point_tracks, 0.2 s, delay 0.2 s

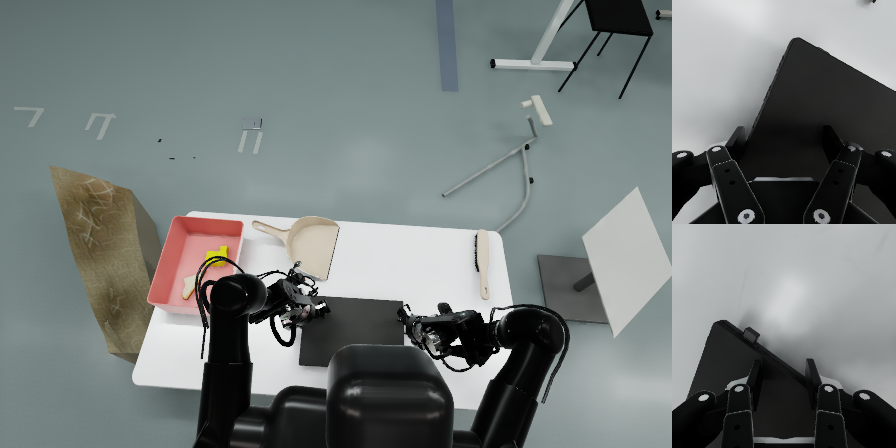R 209 309 1256, -17 16 97, 42 90 -8, 40. L -74 295 1264, 18 40 90, 91 -41 0, 73. Camera 1278, 2 -49 -87
0: (418.8, 328.7, 1.139)
1: (400.1, 316.3, 1.258)
2: (408.8, 334.5, 1.253)
10: (301.9, 312.0, 1.156)
11: (325.7, 314.1, 1.263)
12: (298.2, 326.5, 1.264)

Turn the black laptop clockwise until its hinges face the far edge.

0: (413.8, 330.5, 1.141)
1: (394.2, 317.8, 1.258)
2: (402.2, 335.6, 1.255)
10: (306.0, 311.5, 1.164)
11: (330.6, 314.1, 1.269)
12: (304.0, 325.7, 1.273)
